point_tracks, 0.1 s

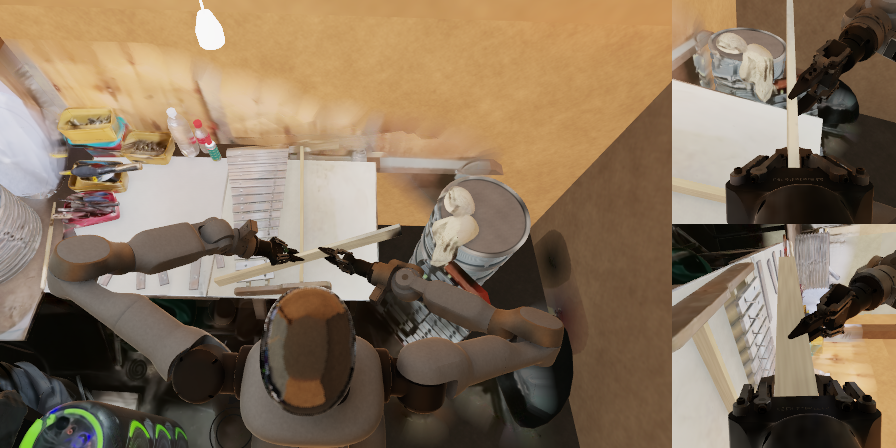R -41 94 1293, -86 -29 42, -21 -55 -81, 48. L -111 108 1296, 77 24 59, 20 79 -58, 13. Camera 1385, 2 -47 -88
0: (356.0, 265.8, 1.243)
1: (325.5, 258.3, 1.320)
2: (320.6, 248.0, 1.266)
10: (269.3, 249.8, 1.226)
11: (302.4, 261.7, 1.287)
12: (300.8, 253.1, 1.306)

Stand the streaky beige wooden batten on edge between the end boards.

0: (356.0, 265.7, 1.243)
1: (326.4, 260.2, 1.331)
2: (319.6, 245.8, 1.254)
10: (269.1, 249.4, 1.227)
11: (301.9, 259.6, 1.291)
12: (301.0, 254.4, 1.303)
